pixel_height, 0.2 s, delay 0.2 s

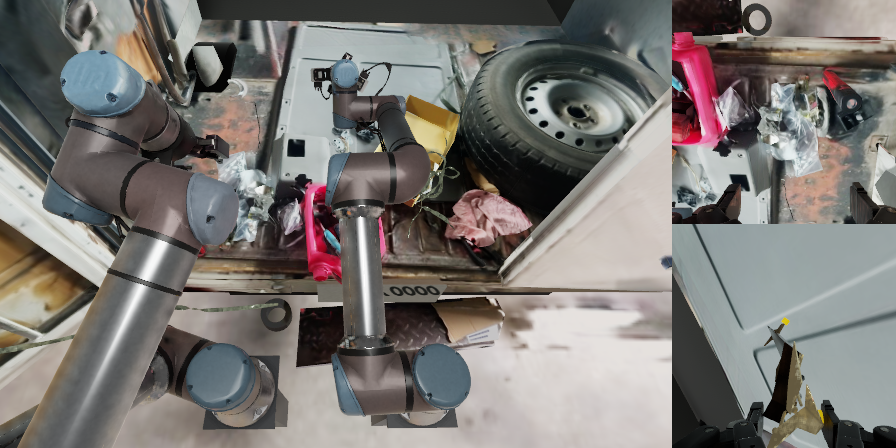R 26 831 1152, -6 59 81, -45 71 -55, 49. L -261 545 486, 0 89 45, -100 0 0, 87. Camera 930, 2 85 53, 100 -2 0

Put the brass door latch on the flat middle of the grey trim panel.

R338079086499466464461
